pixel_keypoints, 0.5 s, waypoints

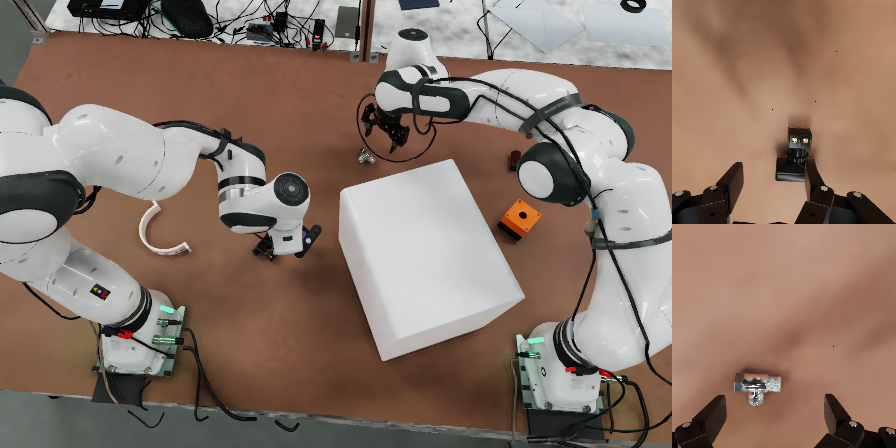R 130 -239 1285, -12 55 83, 76 58 -28, 86. L -163 40 1152, -22 31 92, -54 75 -38, 58. Camera 1134, 1 -43 -90

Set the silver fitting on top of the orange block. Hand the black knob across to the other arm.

R544332508522362509551394506 L443513487428549489449512489
